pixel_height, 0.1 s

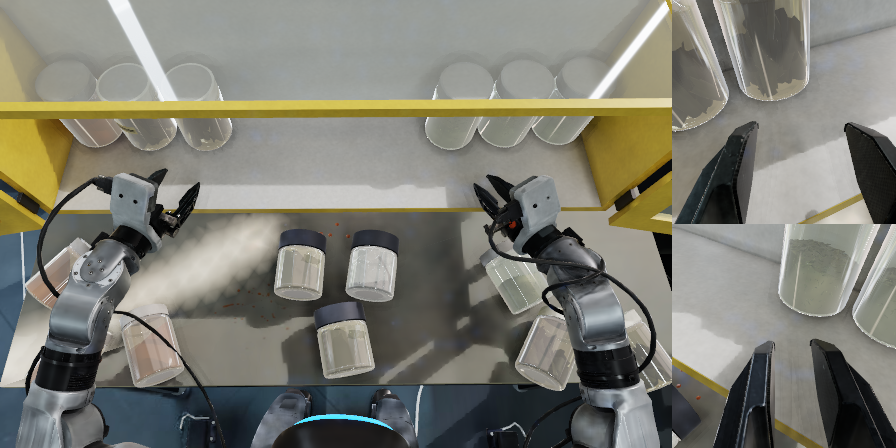R 217 568 319, -45 23 86, 87 -13 48, 18. L -233 568 325, 33 24 91, 93 9 -36, 48. Camera 805, 0 91 41, 100 0 0

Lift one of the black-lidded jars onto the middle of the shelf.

R471201229493481491499 L199196232492516507501
